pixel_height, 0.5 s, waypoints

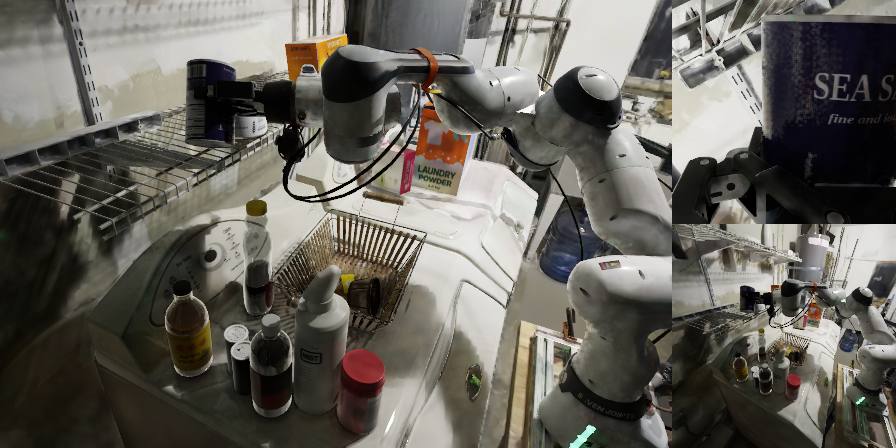R -224 217 746, -100 3 3, -4 -50 -87, 85. Camera 632, 3 53 85, 100 -6 0

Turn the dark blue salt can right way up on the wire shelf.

R203096421361503506460
